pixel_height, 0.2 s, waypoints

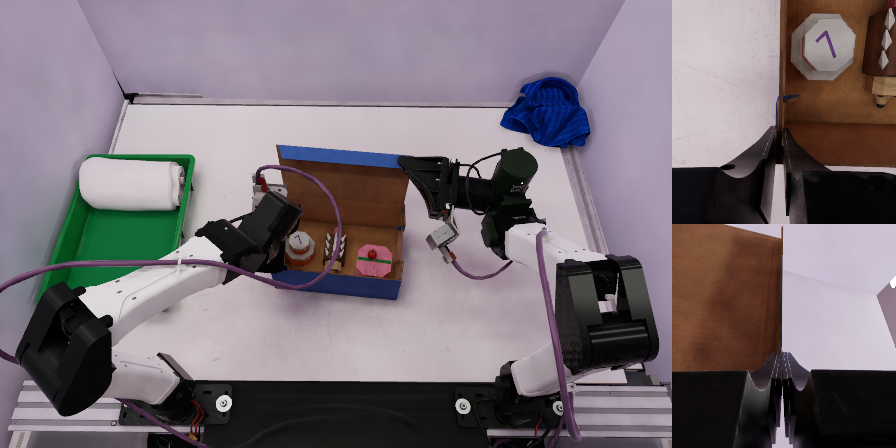R 118 680 533, -99 0 15, -4 -95 -30, 2. L -126 844 437, 5 80 60, 100 1 -9, 5. Camera 943, 0 85 52, 100 0 0

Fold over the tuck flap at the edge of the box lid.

R402176250510499498498 L273258098501500499495
